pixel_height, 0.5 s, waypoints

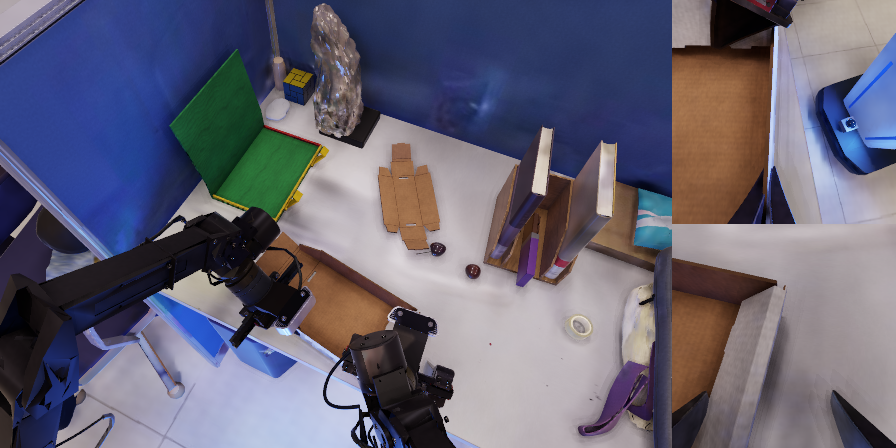R 104 722 180, 21 80 57, 93 1 -36, 88. L -70 718 223, 57 73 -39, -57 0 -82, 2. Camera 747, 0 86 51, 100 0 0

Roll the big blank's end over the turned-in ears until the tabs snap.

R406353035507527495500 L294328025502500502498
